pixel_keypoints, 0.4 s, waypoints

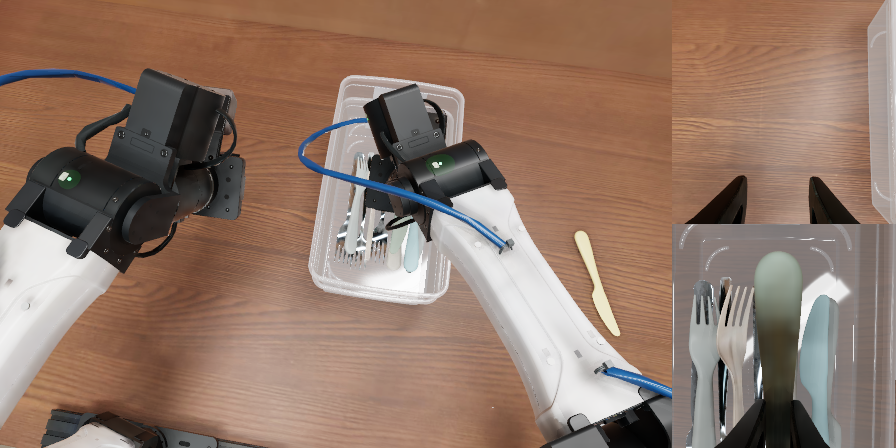R 93 -52 659, 4 -8 100, 99 15 -3, 14. L -143 -59 573, 7 -19 98, 99 15 -4, 32. Camera 754, 0 -31 -95

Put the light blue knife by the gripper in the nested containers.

R572473586558471572571474572 L346444499406433499361423499
